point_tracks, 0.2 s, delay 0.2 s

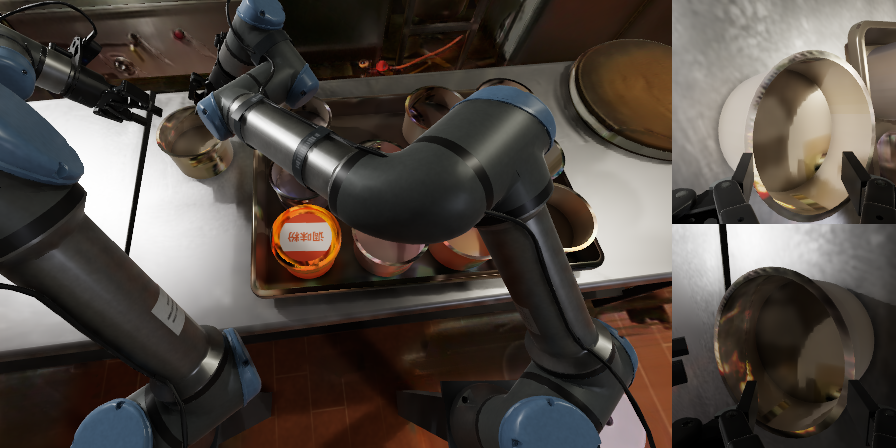R -303 -266 799, -58 35 74, 82 19 55, 62. L -449 -260 794, 54 19 82, 84 -17 -52, 61. Camera 766, 0 -44 -90
0: (228.3, 82.2, 0.710)
1: (194.3, 108.8, 0.776)
2: (228.6, 121.4, 0.821)
10: (94.8, 91.1, 0.696)
11: (160.8, 111.2, 0.773)
12: (142.5, 122.6, 0.815)

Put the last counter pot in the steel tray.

0: (231.3, 89.6, 0.729)
1: (198.0, 115.0, 0.795)
2: (231.0, 126.9, 0.839)
10: (101.5, 99.1, 0.716)
11: (165.2, 117.9, 0.793)
12: (147.1, 128.9, 0.835)
